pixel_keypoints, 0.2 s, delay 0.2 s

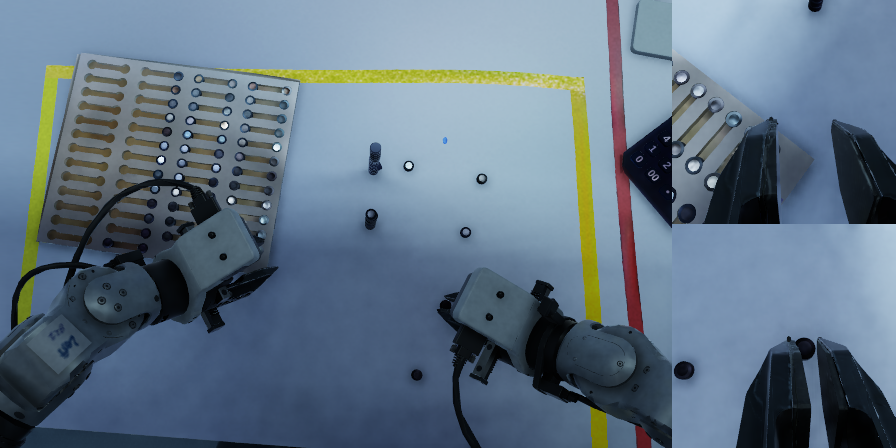R 110 79 646, -61 -18 77, 47 -87 17, 9. L -71 32 648, 65 -21 73, 49 85 -19, 24. Camera 689, -3 -19 -98

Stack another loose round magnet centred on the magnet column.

R715651487600604487610576484 L289621501409595500386529501
